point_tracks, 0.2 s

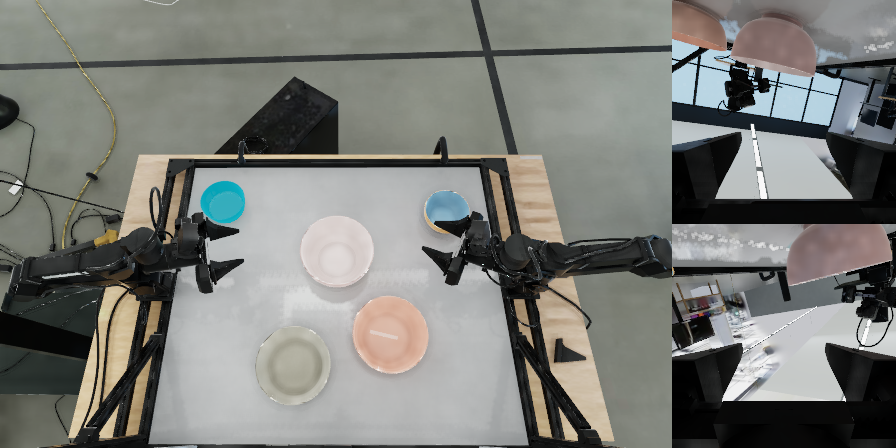R 226 30 927, -88 -33 34, -47 68 -56, 80. L -224 51 900, 96 -15 25, -27 -76 59, 80. Camera 1008, -1 -42 -91
0: (485.0, 255.2, 0.887)
1: (439.9, 222.3, 0.955)
2: (425.6, 252.3, 0.899)
10: (180.5, 255.2, 0.870)
11: (233.9, 229.4, 0.929)
12: (239.3, 264.6, 0.870)

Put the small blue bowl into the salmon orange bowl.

0: (484.9, 254.7, 0.886)
1: (440.0, 221.9, 0.955)
2: (425.4, 252.3, 0.901)
